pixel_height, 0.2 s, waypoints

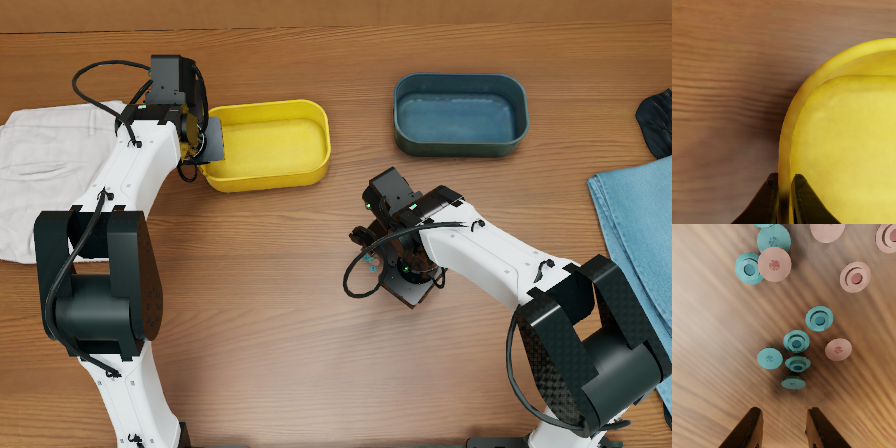R 114 881 233, 3 100 -5, 64 2 77, 20. L -226 854 455, -4 92 38, 99 0 11, 4. Camera 905, 0 94 35, 100 0 0

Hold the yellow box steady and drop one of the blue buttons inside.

R410277024504502502499 L199147052500500500497
